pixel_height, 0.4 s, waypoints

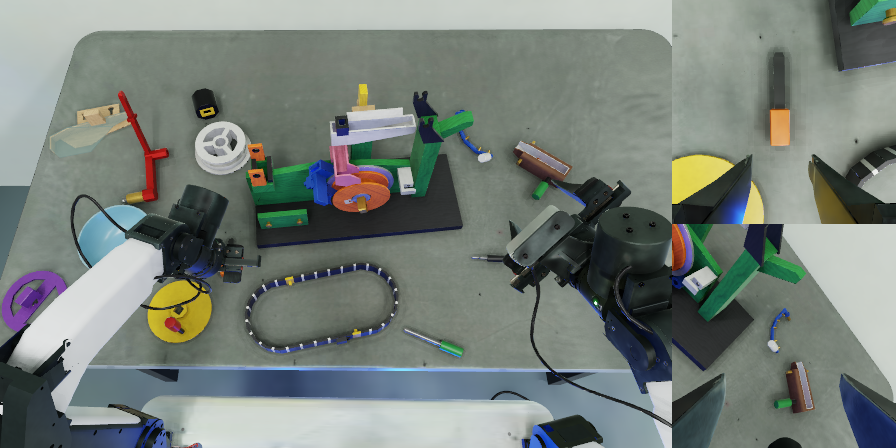R 255 575 294, -15 52 84, 63 -61 49, 69. L -209 788 290, 2 98 22, 100 -1 -6, 36. Camera 851, -1 90 43, 100 1 0

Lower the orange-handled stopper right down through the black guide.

R542236246494525553501 L219268063500500500499
